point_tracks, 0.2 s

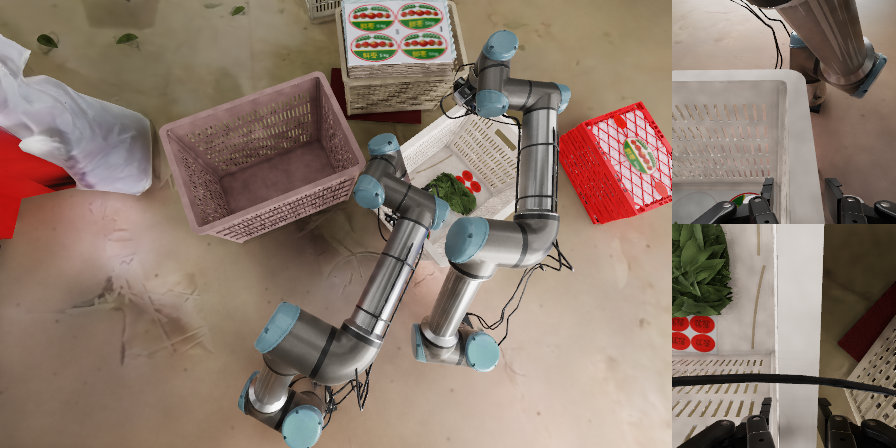R 454 -415 1031, 13 10 99, -61 -78 16, 40. L 239 10 917, 39 68 62, -79 59 -14, 48. Camera 1186, 2 -21 -98
0: (475.6, 87.9, 0.913)
1: (469.7, 113.0, 1.027)
2: (458.2, 100.9, 1.036)
10: (402.1, 199.5, 0.843)
11: (403.6, 233.6, 0.913)
12: (419.8, 220.8, 0.922)

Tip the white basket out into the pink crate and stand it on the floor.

0: (475.8, 87.8, 0.912)
1: (466.0, 108.8, 1.029)
2: (462.2, 104.7, 1.032)
10: (401.4, 199.4, 0.845)
11: (407.9, 229.7, 0.918)
12: (414.2, 224.7, 0.922)
